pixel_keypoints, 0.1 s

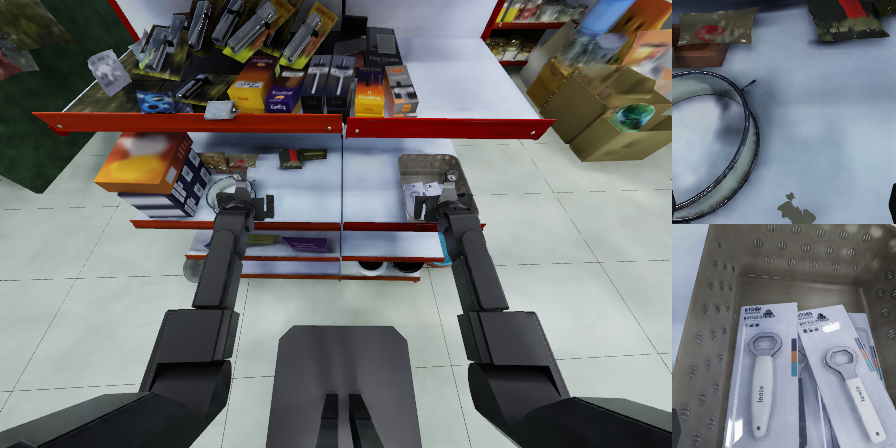R 298 -75 640, 10 -44 89, 99 -5 -13, 99. L -253 -79 643, -10 -46 88, 99 4 14, 99. Base. Camera 656, -1 -50 -87

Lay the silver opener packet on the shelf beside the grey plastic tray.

R614487500578465500620461500 L405486500437463500396459500 B509504500
